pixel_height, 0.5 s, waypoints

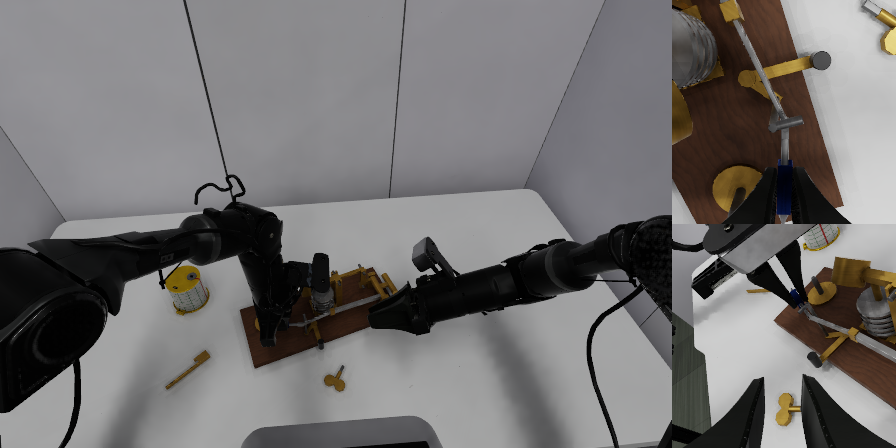R 57 509 336, -91 42 1, 25 50 83, 19. L -101 568 364, 6 100 0, 2 -1 -100, 7. Camera 635, -1 69 73, 100 1 0

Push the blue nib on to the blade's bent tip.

R378315126500500500499 L284321065500500500493
